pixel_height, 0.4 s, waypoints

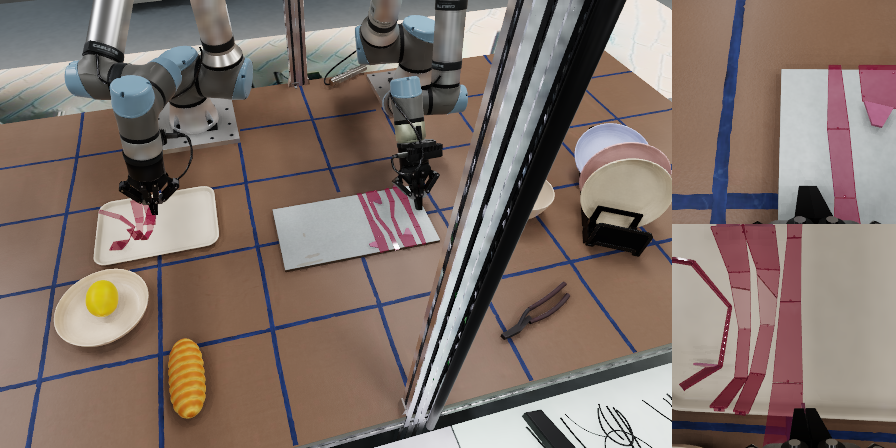R -425 795 758, -13 99 -4, 96 14 24, 2. L 217 895 862, 14 81 -56, -97 -1 -25, 0. Camera 918, 0 75 67, 100 0 0

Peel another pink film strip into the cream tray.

R155231050500500500498 L419206024501500500501
